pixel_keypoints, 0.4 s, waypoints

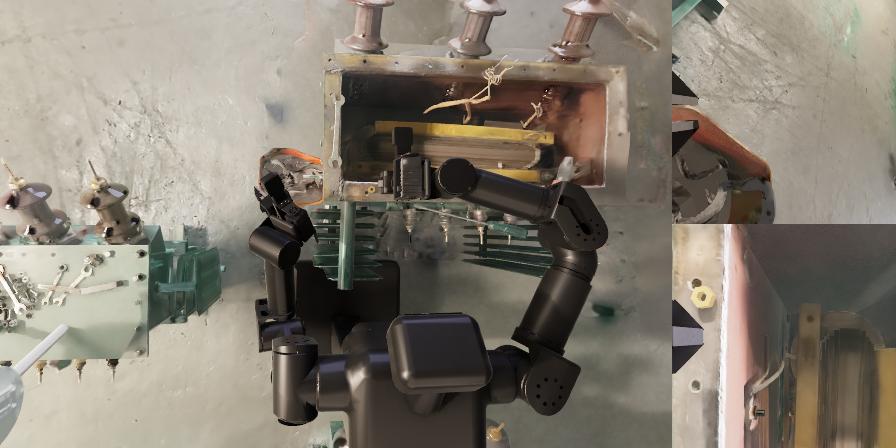R 145 -103 984, -10 1 100, 100 0 10, 0. L -222 -103 1041, -61 -48 63, 76 -58 28, 12. Camera 1209, 9 -1 -100

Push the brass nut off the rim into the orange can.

R559438517545447515552448515 L456475503438445501434450504
